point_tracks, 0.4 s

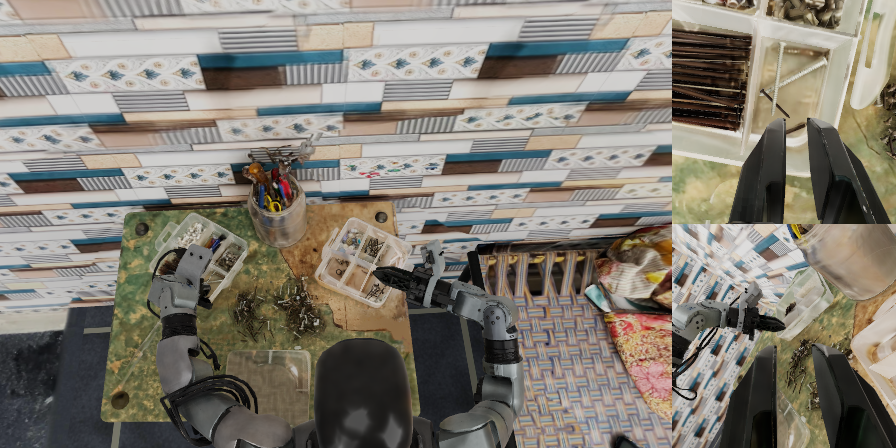R 82 91 971, -91 -29 30, 34 -11 93, 18. L -281 138 1106, 16 9 98, 93 32 -18, 12. Camera 1095, 1 -45 -89
0: (442.1, 294.3, 0.935)
1: (377.2, 274.8, 0.953)
2: (382.6, 270.8, 0.989)
10: (178.5, 290.8, 0.988)
11: (210.8, 291.4, 1.104)
12: (197.6, 286.3, 1.109)

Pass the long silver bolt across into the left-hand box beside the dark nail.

0: (442.1, 294.3, 0.935)
1: (377.2, 274.9, 0.953)
2: (382.6, 270.9, 0.989)
10: (174.0, 291.3, 0.985)
11: (205.5, 291.3, 1.101)
12: (191.8, 286.4, 1.106)
